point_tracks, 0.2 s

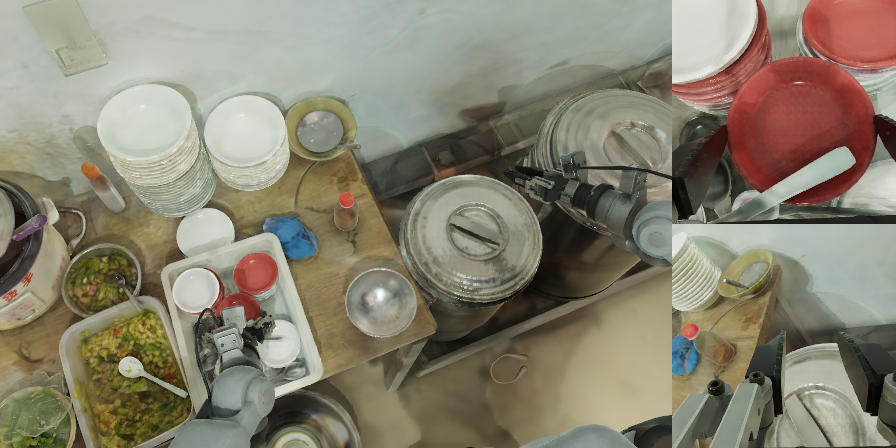R 350 -103 1192, -62 -35 70, 78 -31 54, 36. L -200 191 1246, -17 -26 95, 96 -26 10, 90. Camera 1280, 0 -40 -92
0: (568.7, 191.0, 1.108)
1: (505.4, 175.5, 1.177)
2: (523.3, 167.9, 1.207)
10: (239.5, 343.0, 1.132)
11: (264.8, 309.8, 1.251)
12: (212.2, 324.4, 1.240)

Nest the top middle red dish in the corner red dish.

0: (568.7, 191.1, 1.108)
1: (505.2, 175.6, 1.176)
2: (523.6, 167.9, 1.207)
10: (238.8, 341.9, 1.126)
11: (261.2, 309.5, 1.246)
12: (214.3, 322.7, 1.236)
